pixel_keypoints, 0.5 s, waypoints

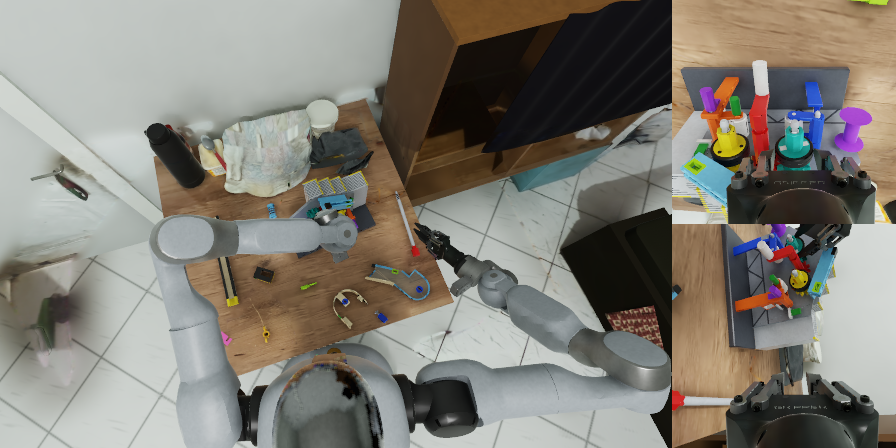R 254 13 1160, -63 -58 53, -3 -65 -76, 26. L -59 -10 1172, -18 -11 98, -91 40 -12, 48. Camera 1264, -1 -36 -93

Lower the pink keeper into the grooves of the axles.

R610541500579514503581497497 L488503488470504488494488490
